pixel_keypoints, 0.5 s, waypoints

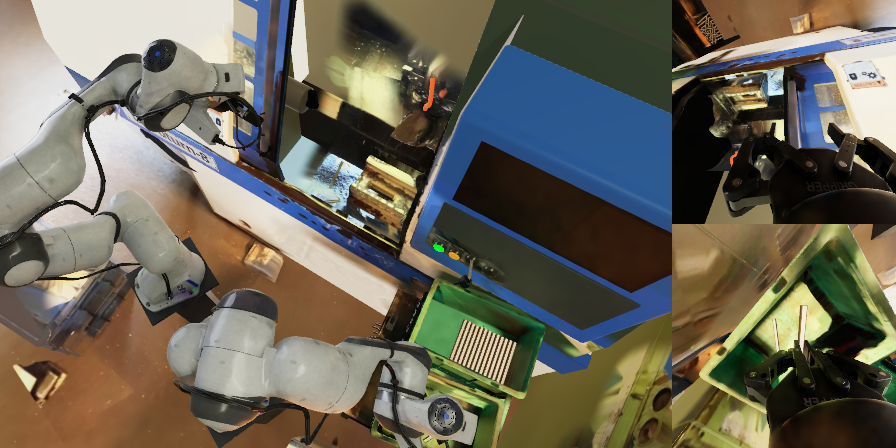R 238 498 1175, 9 40 91, -41 -82 40, 11. L -223 -284 1160, 31 9 95, -74 -61 30, 88. Camera 1417, 0 -41 -91

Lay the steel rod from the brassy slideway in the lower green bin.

R605792556602800552598789548 L388310500401320499427351501
